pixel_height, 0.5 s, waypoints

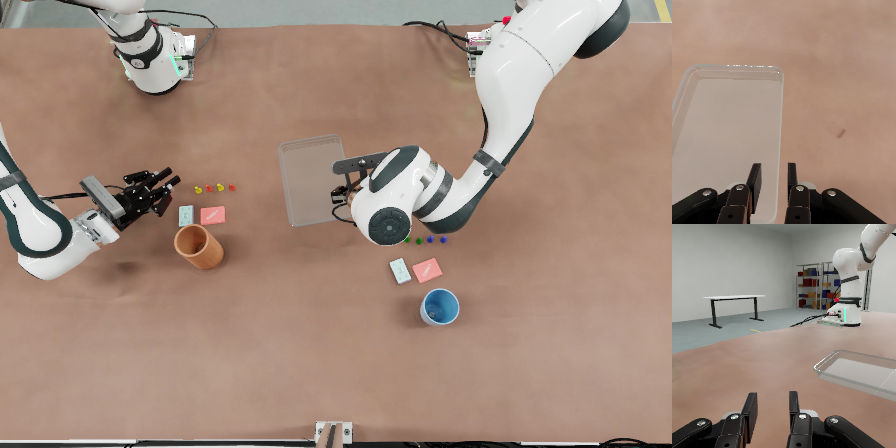R -422 916 467, 69 14 71, 72 0 -69, 31. L 30 917 441, -13 79 60, 98 0 21, 25. Camera 1037, -2 94 35, 100 2 0

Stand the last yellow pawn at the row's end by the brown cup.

done
